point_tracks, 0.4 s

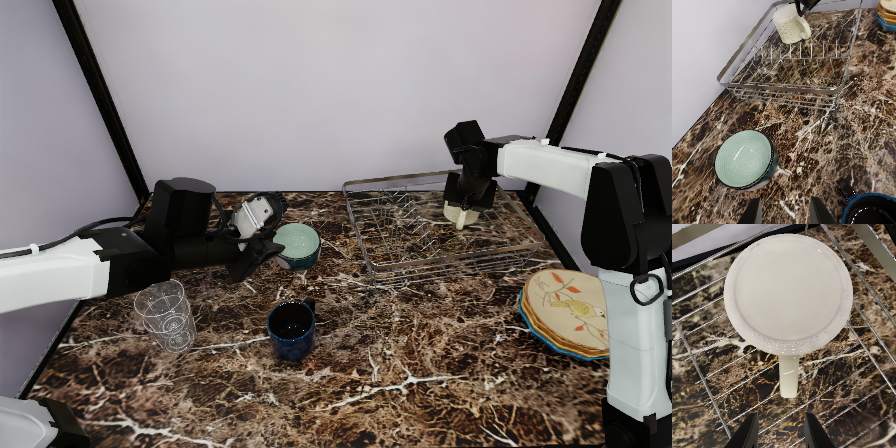R 303 -49 883, 19 27 94, 94 22 -25, 30. L -108 32 651, 64 -3 77, 52 75 -40, 31. Camera 667, 0 -76 -65
0: (472.3, 184.1, 0.770)
1: (453.8, 201.1, 0.890)
2: (475.4, 205.4, 0.877)
10: (211.9, 247.9, 0.559)
11: (280.5, 253.8, 0.641)
12: (267.2, 231.2, 0.662)

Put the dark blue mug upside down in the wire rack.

0: (475.0, 182.4, 0.763)
1: (456.2, 200.4, 0.882)
2: (478.1, 204.7, 0.869)
10: (218.0, 251.6, 0.548)
11: (273.8, 281.4, 0.634)
12: (261.6, 259.0, 0.662)
